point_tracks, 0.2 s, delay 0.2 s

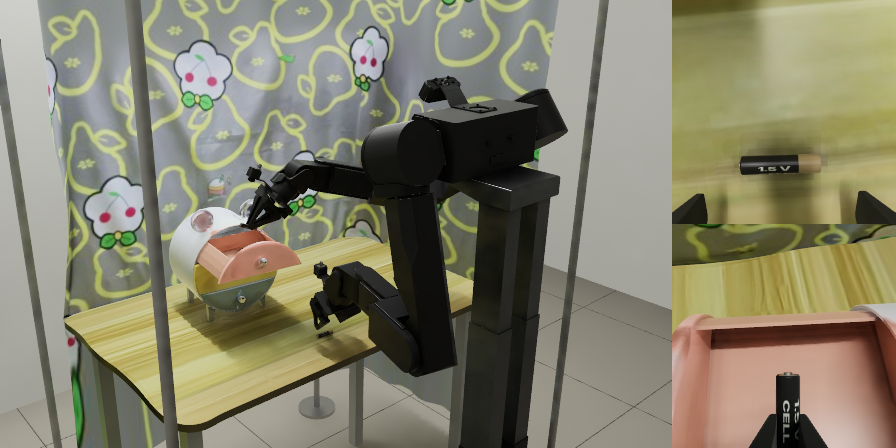R -203 1 1778, -68 72 -13, -49 -31 82, 9. L -17 234 1780, -27 69 67, 83 -19 52, 63. Camera 878, 0 -94 -34
0: (285.9, 188.3, 1.793)
1: (254.0, 226.1, 1.766)
2: (249.3, 222.4, 1.790)
10: (342.8, 290.1, 1.699)
11: (343.3, 317.0, 1.801)
12: (314.4, 325.9, 1.758)

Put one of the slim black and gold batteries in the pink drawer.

0: (278.4, 191.6, 1.791)
1: (248.8, 231.4, 1.770)
2: (245.2, 228.9, 1.785)
10: (342.7, 290.1, 1.699)
11: (343.6, 316.9, 1.802)
12: (314.0, 326.1, 1.757)
